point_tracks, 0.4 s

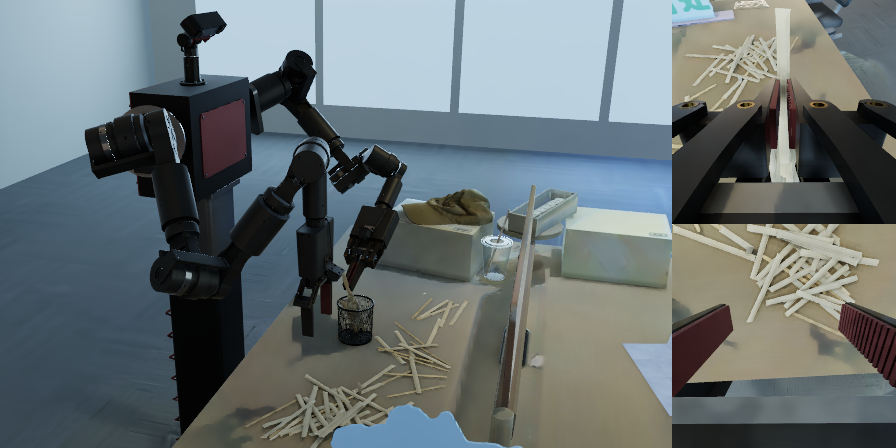R -37 203 1497, 1 93 36, -36 34 -87, 86. L 32 137 1738, -36 76 -54, -90 -14 41, 6. Camera 885, 0 -94 -34
0: (316.4, 270.6, 1.454)
1: (327.1, 313.2, 1.543)
2: (307.3, 337.3, 1.451)
10: (367.3, 243.3, 1.803)
11: (344.7, 281.9, 1.743)
12: (354.7, 283.8, 1.732)

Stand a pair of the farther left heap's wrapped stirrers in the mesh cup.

0: (316.4, 270.6, 1.454)
1: (327.2, 313.2, 1.543)
2: (307.3, 337.3, 1.451)
10: (368.4, 248.1, 1.817)
11: (347.2, 286.7, 1.755)
12: (354.9, 288.2, 1.747)
